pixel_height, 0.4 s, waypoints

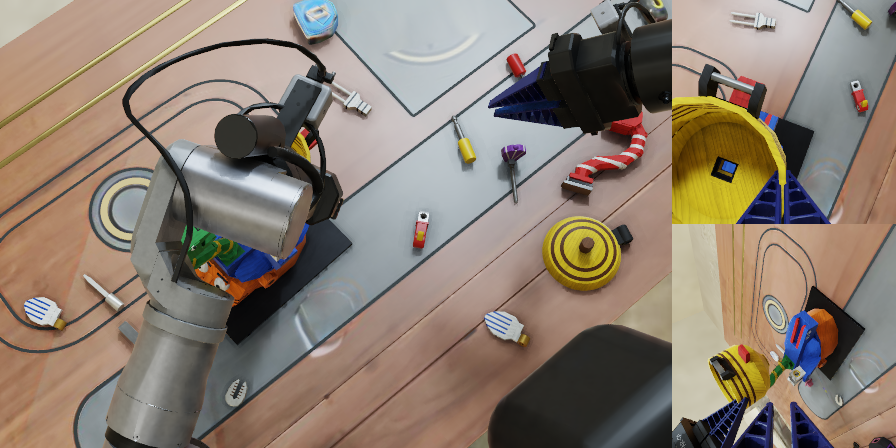R 182 927 474, -79 60 14, 52 78 -35, 13. L -36 955 398, 21 86 46, 91 0 -42, 4. Camera 1201, 0 94 34, 100 0 0

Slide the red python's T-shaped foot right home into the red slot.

R500106274500500500499 L304181244500500500496
